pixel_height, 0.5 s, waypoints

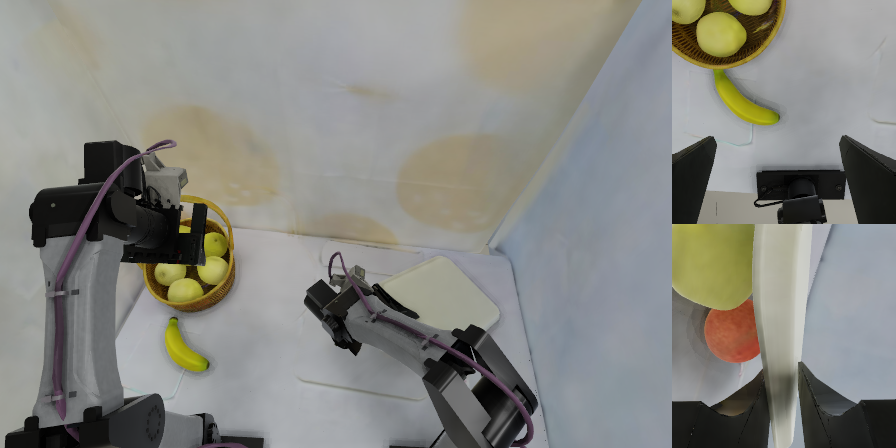R 149 719 314, 65 53 54, 48 -84 26, 17. L -289 530 347, 3 87 49, 100 0 -6, 87. Camera 850, -1 78 62, 100 1 0

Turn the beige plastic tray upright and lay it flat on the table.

R440281228505505497483 L177257320
